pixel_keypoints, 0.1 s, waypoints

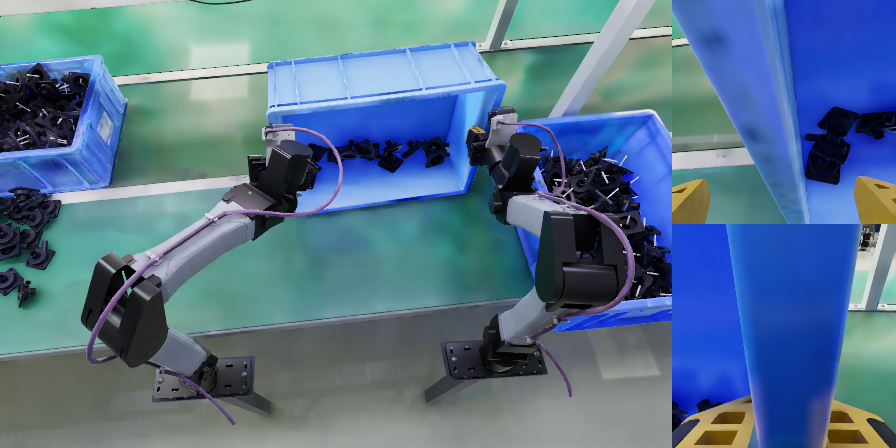R 328 -217 943, -14 -77 62, 99 -14 5, 16. L -119 -137 873, -13 -54 83, 99 -4 13, 70. Camera 938, -2 -48 -88

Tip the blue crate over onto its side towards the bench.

R664430497639374495648372494 L440441456464390452417398459
